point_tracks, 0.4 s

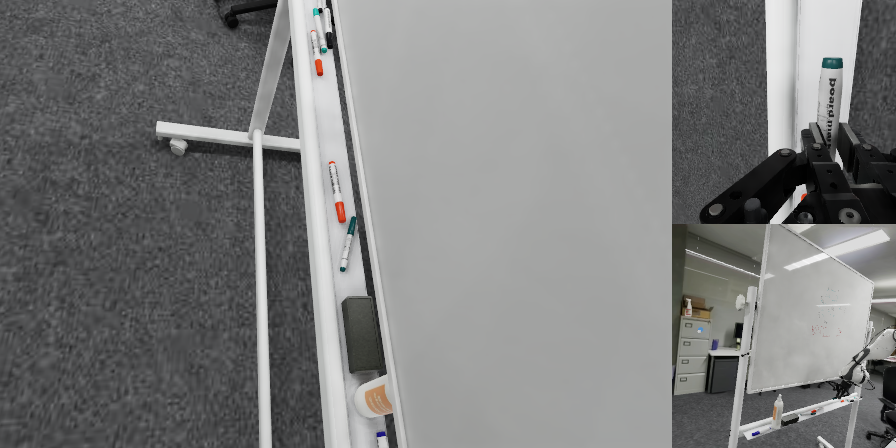R 35 -270 881, -62 41 66, 77 21 60, 18. Camera 708, 31 -45 -84
0: (395.5, 51.6, 0.802)
1: (346.2, 87.7, 0.870)
2: (360.1, 95.0, 0.893)

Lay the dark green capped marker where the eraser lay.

0: (388.8, 57.7, 0.815)
1: (344.0, 93.9, 0.889)
2: (351.4, 97.8, 0.901)
